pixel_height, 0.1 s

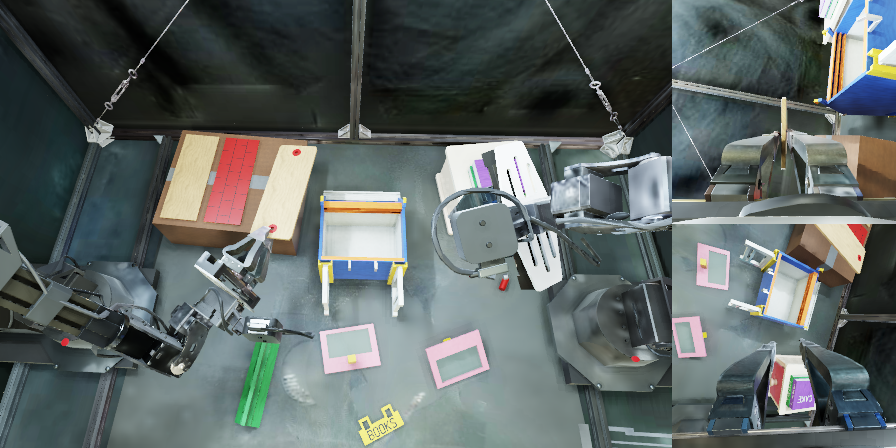R 149 469 214, -47 85 24, -27 -40 88, 22. L -118 594 257, 58 -3 82, 16 98 -8, 4. Camera 792, -1 91 42, 100 1 0

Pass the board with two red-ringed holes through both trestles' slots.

R497240296510494491500 L283247234486521474496
